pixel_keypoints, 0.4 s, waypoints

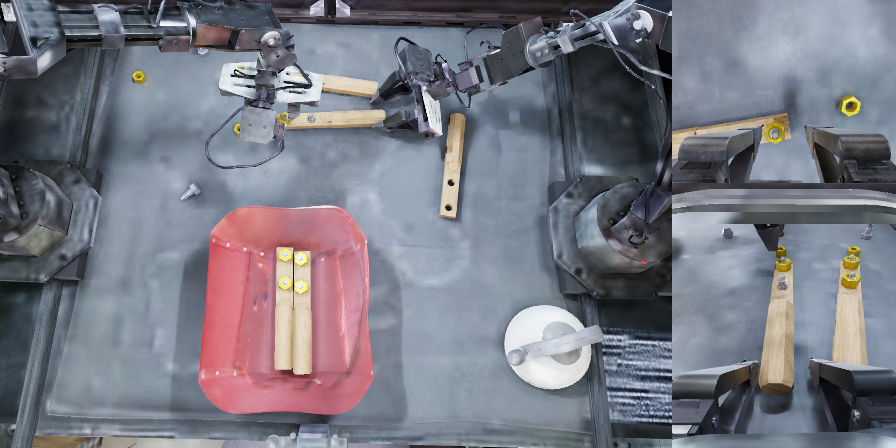R 72 -196 912, -85 23 48, -8 -94 32, 40. L -98 -184 868, -3 34 94, -99 -12 1, 34. Camera 831, 0 -30 -95

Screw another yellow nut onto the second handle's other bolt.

R604299500542355501539315499 L420253460418339458445306474
